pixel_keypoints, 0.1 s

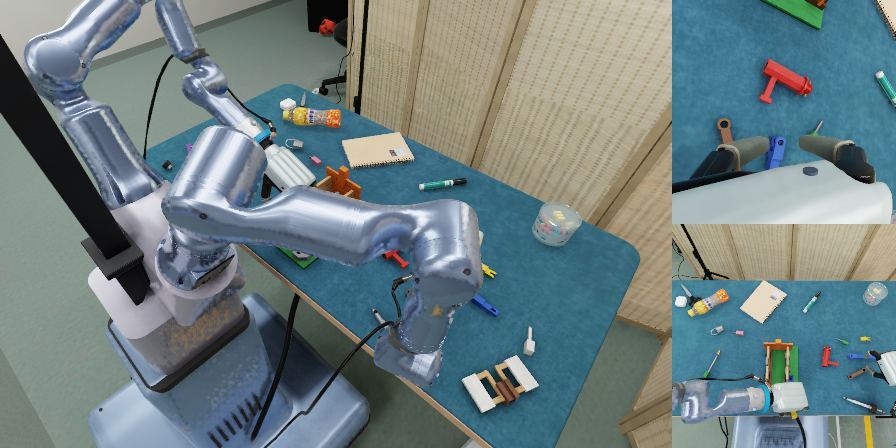R 203 45 795, -16 15 98, 47 -86 21, 25, tips -6 72 133, -4 121 140, -12 86 85, -30 85 81, -49 91 78. L -120 -16 817, -23 88 41, 90 36 -26, 14, tips -8 75 133, -6 115 139, 5 86 86, 23 87 81, 41 93 79. Camera 780, 0 -68 -73

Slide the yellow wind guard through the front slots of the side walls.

R625522500592549499603516501t500500500i500500500m500500500 L453391526447475513438471506i500500500
